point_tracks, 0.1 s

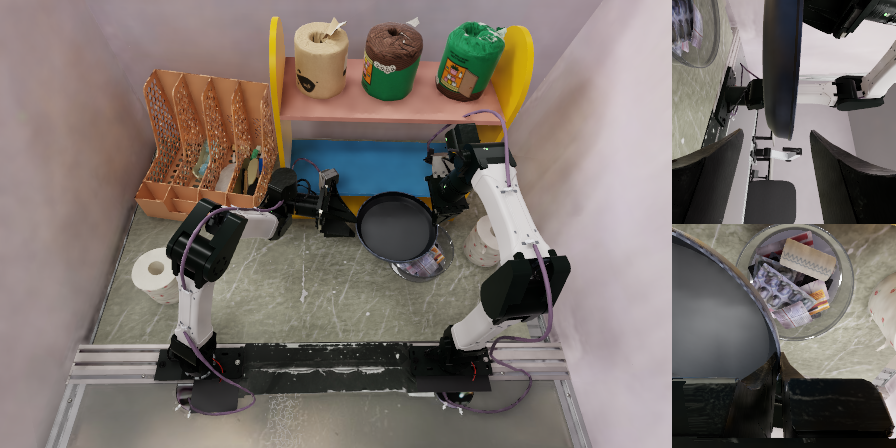R 241 -12 888, -19 31 93, 97 -10 23, 2. L 39 2 890, 99 16 -3, 6 -52 -86, 63. Camera 944, 4 -52 -85
0: (459.8, 200.9, 0.776)
1: (430.7, 219.7, 0.885)
2: (438.8, 218.8, 0.890)
10: (303.5, 217.1, 0.894)
11: (353.4, 215.7, 0.855)
12: (350.2, 233.1, 0.926)

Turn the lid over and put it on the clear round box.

0: (459.8, 200.9, 0.776)
1: (431.1, 219.6, 0.885)
2: (438.5, 218.8, 0.890)
10: (313.2, 218.0, 0.893)
11: (363.6, 216.1, 0.856)
12: (359.7, 233.0, 0.927)
